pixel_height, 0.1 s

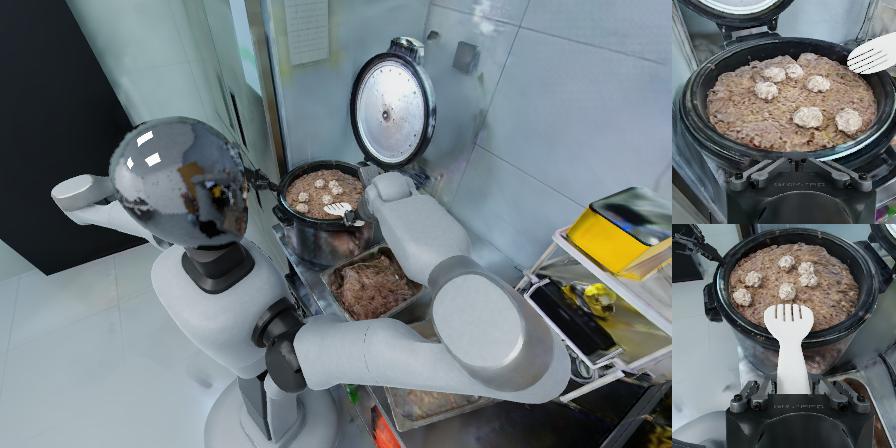R 48 638 617, -20 81 54, 95 2 32, 34. L -208 729 867, 78 62 11, 14 0 -99, 0. Camera 1019, 0 73 69, 100 0 0

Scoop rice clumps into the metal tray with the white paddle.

R350218385499502497466 L282192284500500500500
